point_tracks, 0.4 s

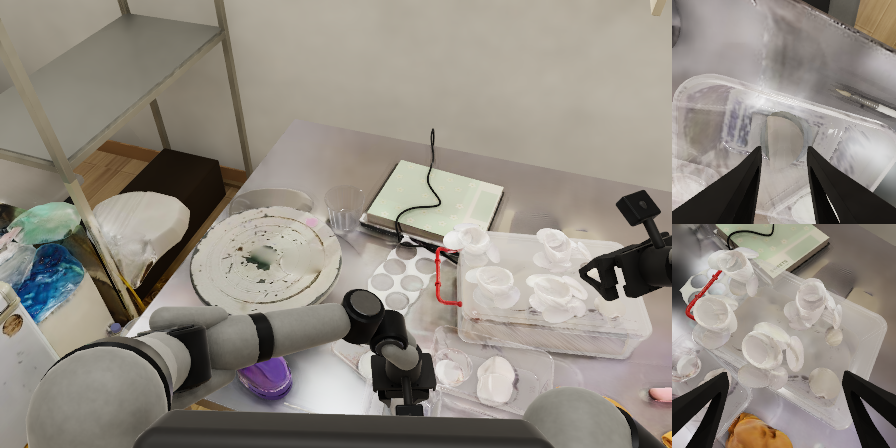R 435 65 849, -24 6 97, 93 -29 25, 90. L 112 308 929, 2 76 64, -100 3 0, 36. Camera 906, -3 -71 -70
0: (673.0, 266.7, 0.733)
1: (580.8, 275.6, 0.835)
2: (635.8, 254.6, 0.862)
10: (404.0, 359.2, 0.851)
11: (383.9, 401.0, 0.929)
12: (415.9, 400.0, 0.929)

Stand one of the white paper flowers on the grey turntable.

0: (673.3, 265.4, 0.732)
1: (581.0, 274.5, 0.835)
2: (636.0, 253.3, 0.862)
10: (405.4, 354.0, 0.835)
11: (385.3, 397.3, 0.912)
12: (417.8, 396.3, 0.912)
